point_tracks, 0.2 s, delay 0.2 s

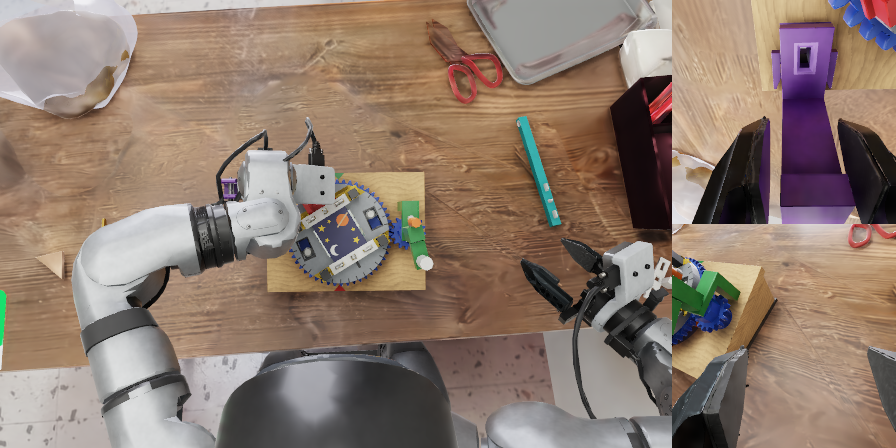R 272 40 603, -50 -61 62, 86 -36 35, 65. L -106 -49 665, -20 -1 98, 0 100 1, 37. Camera 737, 0 -24 -97
0: (632.3, 325.0, 0.529)
1: (524.9, 268.7, 0.588)
2: (571.9, 243.2, 0.618)
10: (264.5, 183.1, 0.547)
11: (260.5, 209.6, 0.665)
12: (260.5, 169.0, 0.665)

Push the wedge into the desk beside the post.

0: (632.1, 325.0, 0.530)
1: (524.3, 268.8, 0.588)
2: (572.1, 243.0, 0.619)
10: (263.9, 182.1, 0.521)
11: (259.4, 210.5, 0.639)
12: (258.9, 167.4, 0.638)
